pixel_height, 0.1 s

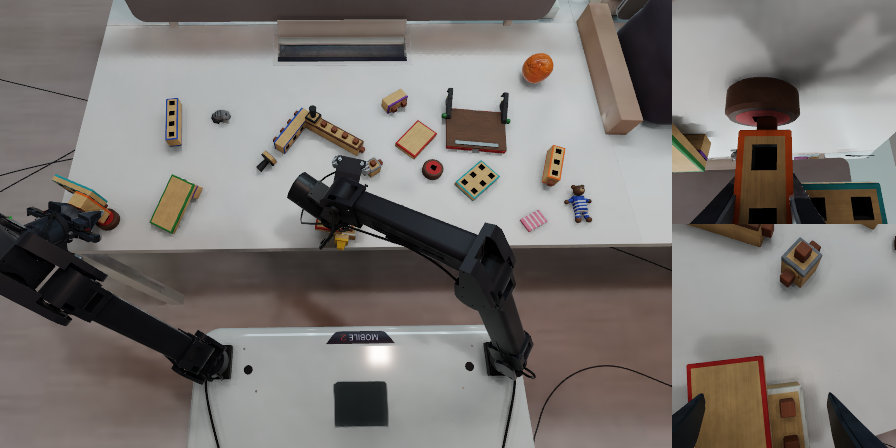R 31 820 374, 16 84 52, 97 -3 -25, 81. L -543 841 357, 27 69 67, -92 -2 38, 31. Camera 907, 1 93 36, 100 -1 0

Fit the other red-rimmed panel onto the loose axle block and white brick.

R357190088504507500500 L092212068497500500469
